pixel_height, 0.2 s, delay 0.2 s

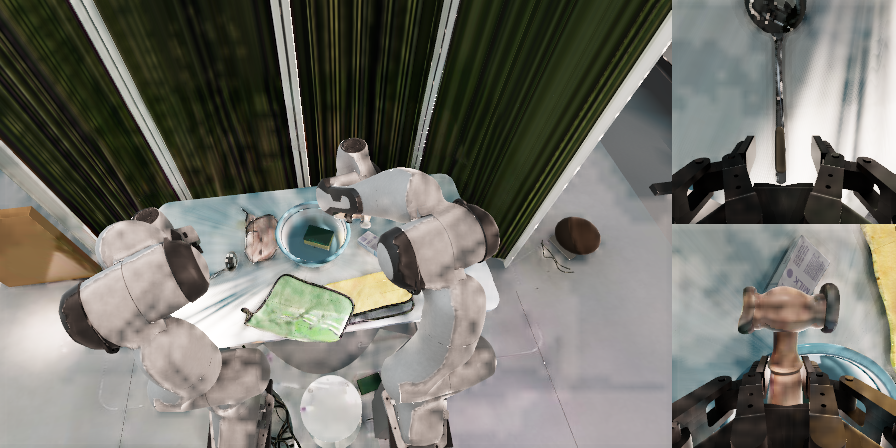R 42 1094 728, 0 100 -1, -11 -1 -99, 28. L -479 1146 537, 0 100 -1, 56 -1 -83, 50. Camera 1254, 0 85 53, 100 0 0

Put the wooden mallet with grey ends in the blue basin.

R331221157501508500473 L187274109500500500499
